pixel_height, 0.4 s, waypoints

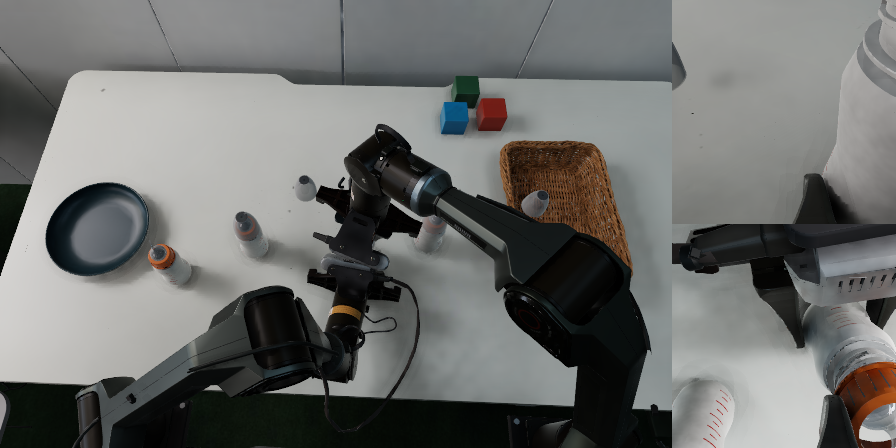R 32 722 317, -3 100 3, -92 -4 39, 38. L 28 832 311, 21 37 91, 97 2 -23, 51. Camera 858, -2 91 41, 100 2 0

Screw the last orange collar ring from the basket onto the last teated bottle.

R364234116498500499495 L360256025500500500478
